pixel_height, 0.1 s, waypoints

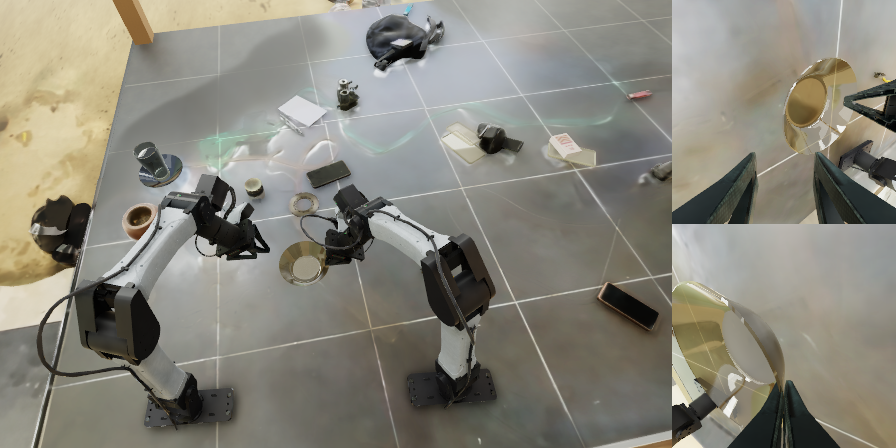R -40 845 432, -54 83 -9, 84 55 2, 3. L -212 781 429, 54 84 4, 84 -54 7, 41. Camera 1047, -2 84 54, 100 2 0

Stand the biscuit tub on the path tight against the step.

R327256218504502502497 L262251265500500498499
